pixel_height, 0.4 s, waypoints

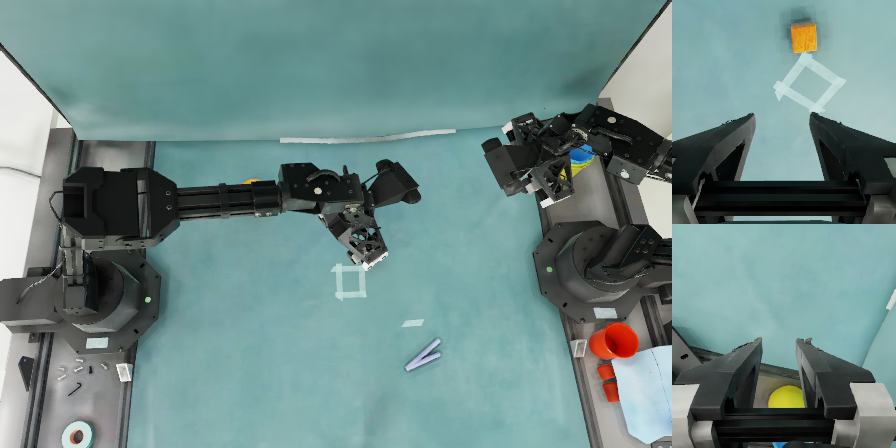R 306 800 404, -16 98 12, -39 -17 91, 25. L 8 853 299, 0 100 -1, 59 -1 -81, 42. Camera 976, -2 93 37, 100 2 0

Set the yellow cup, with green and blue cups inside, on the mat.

R571143184489553492501 L372247082500490498501
